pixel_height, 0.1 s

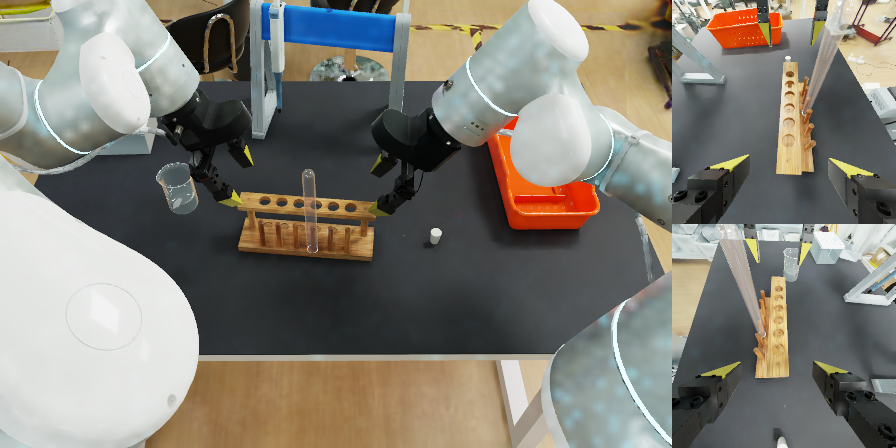R 68 701 636, -53 85 6, 10 0 100, 84. L -162 704 660, 42 91 -4, -10 0 -100, 83. Camera 836, 0 78 63, 100 0 0

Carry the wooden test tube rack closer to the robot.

done
